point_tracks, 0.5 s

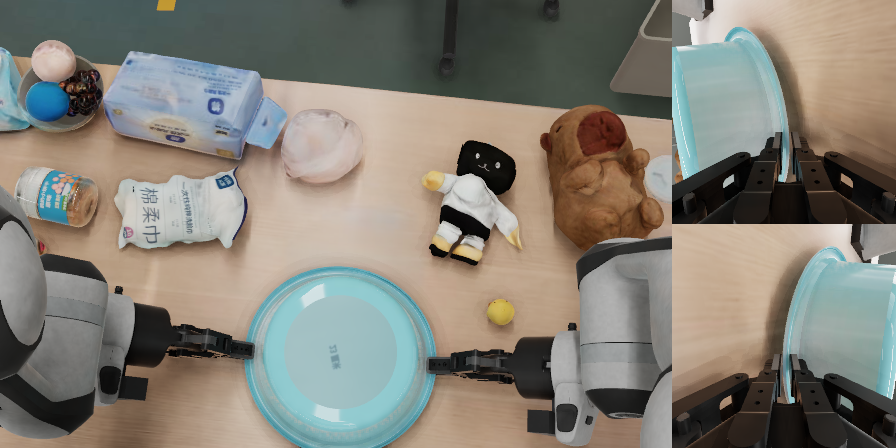R 140 185 978, -83 9 56, -56 -28 -78, 8. L -129 165 983, 83 22 52, -56 18 81, 8. Camera 1020, 0 -27 -96
0: (532.9, 367.7, 0.911)
1: (448.0, 367.5, 0.988)
2: (438.5, 364.8, 0.967)
10: (150.4, 336.6, 0.921)
11: (233.0, 350.3, 0.995)
12: (242.6, 349.4, 0.972)

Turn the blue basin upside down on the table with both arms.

0: (532.9, 366.4, 0.911)
1: (447.0, 365.8, 0.986)
2: (439.5, 363.7, 0.969)
10: (150.3, 335.2, 0.921)
11: (234.0, 348.3, 0.992)
12: (241.7, 347.5, 0.974)
